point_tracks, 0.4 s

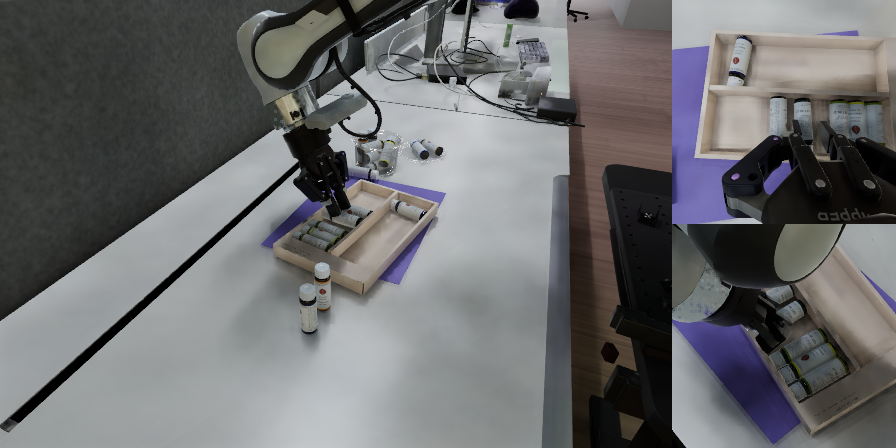R 5 -33 833, 41 87 26, -54 47 -70, 29. Camera 478, 0 -83 -55
0: (311.4, 147.4, 0.801)
1: (345.8, 200.8, 0.850)
2: (331.6, 212.4, 0.816)

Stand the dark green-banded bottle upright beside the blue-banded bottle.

0: (311.6, 157.2, 0.813)
1: (345.8, 209.1, 0.862)
2: (331.8, 221.1, 0.827)
